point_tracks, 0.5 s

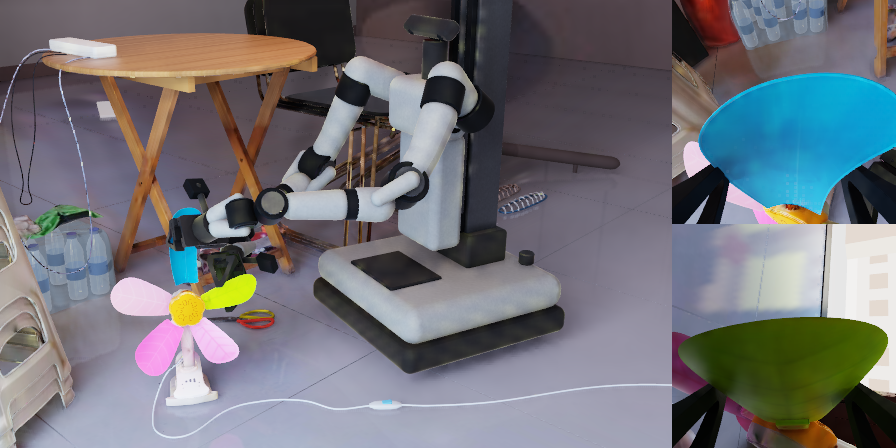R -243 157 1753, -3 65 -76, -19 -75 -64, 75. L -322 36 1697, -61 28 74, 76 -6 64, 68. Base. Camera 1001, 0 -94 -34
0: (231.8, 258.3, 1.844)
1: (230.7, 310.5, 1.783)
2: (218.8, 280.5, 1.723)
10: (212.0, 225.1, 1.608)
11: (202.4, 239.6, 1.725)
12: (165.5, 242.6, 1.669)
base: (0.000, 0.000, 0.000)

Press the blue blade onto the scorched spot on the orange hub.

0: (231.7, 257.7, 1.843)
1: (230.3, 309.3, 1.781)
2: (218.9, 280.5, 1.723)
10: (214.0, 227.5, 1.611)
11: (194.0, 242.4, 1.714)
12: (174.7, 244.1, 1.682)
